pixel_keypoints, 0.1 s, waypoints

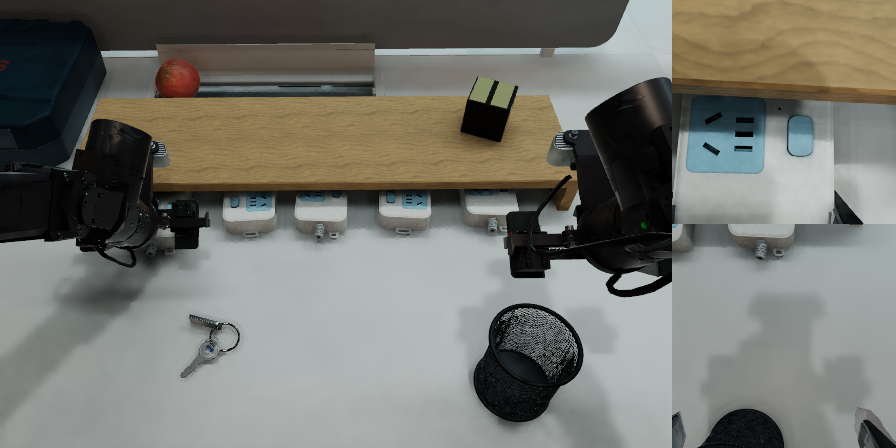R 232 32 565, 0 22 98, 100 -1 1, 87. L -238 11 748, -3 11 99, 100 -3 4, 70. Camera 607, 0 -64 -77

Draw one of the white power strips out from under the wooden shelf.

R793513502676549502788548501 L281547452347553460281557460
